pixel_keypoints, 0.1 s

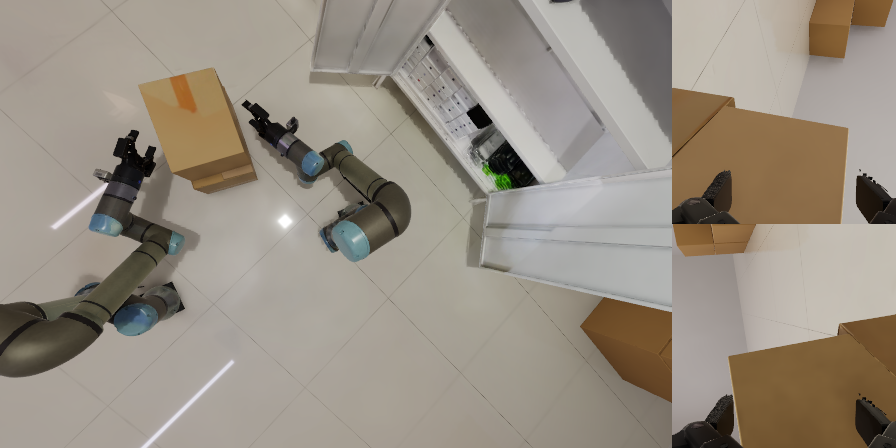R -308 -388 930, -77 -63 12, -8 28 96, 87. L -623 -277 872, 16 -95 29, 9 -28 -96, 88. Camera 1308, 18 1 -98

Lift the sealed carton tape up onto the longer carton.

R438361482408311475416346488 L292421479297357484315384476
